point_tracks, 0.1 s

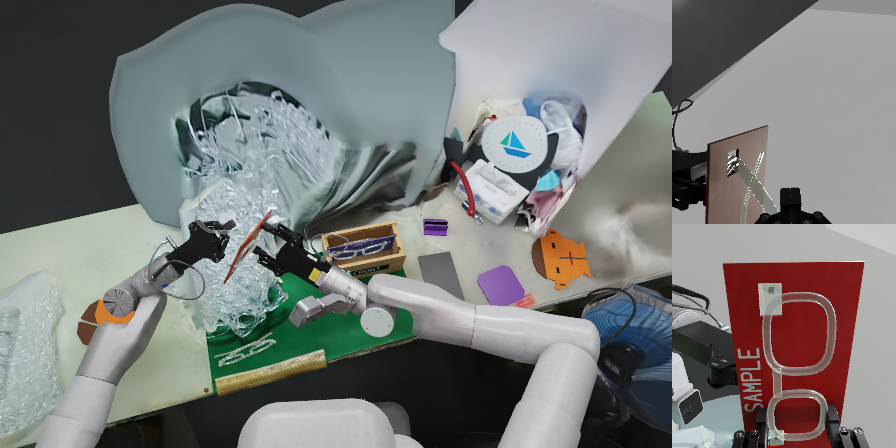R -135 30 883, -86 -51 5, 45 -79 -41, 46. L -201 3 891, 82 -54 -16, -56 -82 -12, 0. Camera 1133, -1 -44 -90
0: (318.8, 273.5, 0.878)
1: (257.1, 253.6, 0.897)
2: (270.8, 226.3, 0.870)
10: (180.3, 259.5, 0.911)
11: (226.2, 221.3, 0.890)
12: (232.5, 229.9, 0.893)

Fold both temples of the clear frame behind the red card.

0: (318.8, 273.5, 0.878)
1: (261.8, 244.4, 0.887)
2: (266.0, 235.9, 0.879)
10: (180.0, 265.3, 0.899)
11: (226.7, 226.9, 0.879)
12: (233.0, 235.7, 0.882)
